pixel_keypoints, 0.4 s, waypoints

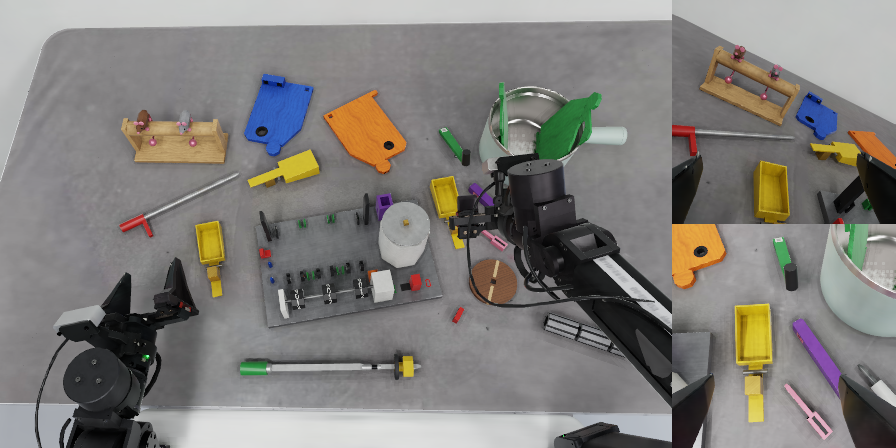R 235 -30 819, -9 -27 96, 99 -11 7, 71. L -265 73 771, 3 -83 56, 88 -25 -40, 88. Camera 866, -3 -41 -91

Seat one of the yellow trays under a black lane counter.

R644418577596448572647436570
